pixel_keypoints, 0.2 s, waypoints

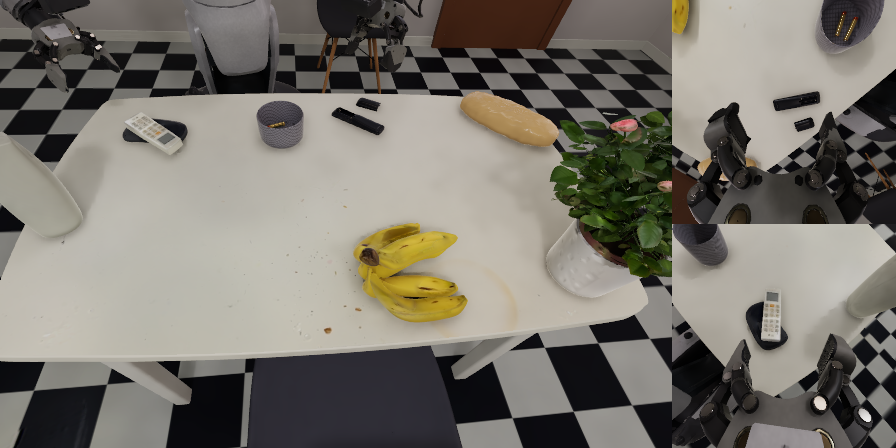R -486 -290 688, 59 77 25, -55 61 -57, 99. L 69 -342 720, -28 81 51, -73 -53 44, 100. Camera 541, 6 -60 -80

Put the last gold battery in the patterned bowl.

done
